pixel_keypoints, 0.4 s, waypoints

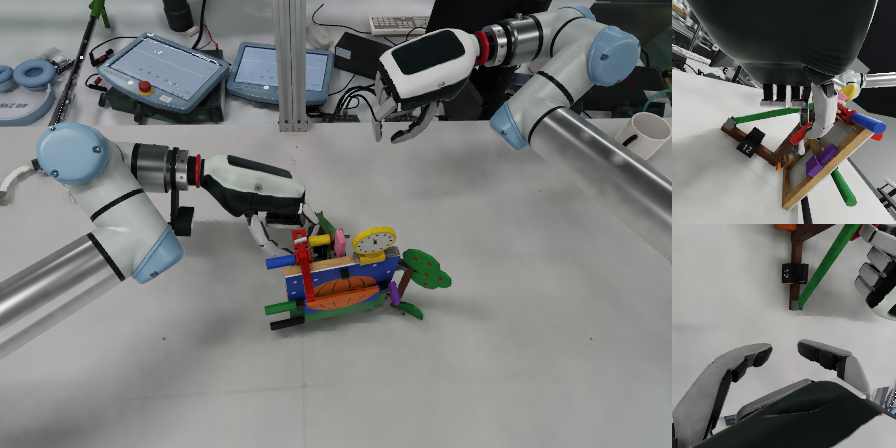R 90 -153 779, -41 66 63, -87 -7 -49, 27, tips 25 109 203, 29 148 205, 11 102 144, -14 105 142, -31 108 141. L -61 51 736, 41 88 24, 86 -46 24, 14, tips -28 103 208, -30 133 209, -15 98 148, 10 103 143, 26 109 141. Camera 804, 4 -52 -85

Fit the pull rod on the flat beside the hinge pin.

R585287500561376502538369498t500501500i500499500r500500500 L439442499469538498458544504t500499500i500500500m500500500r500500500l500500500
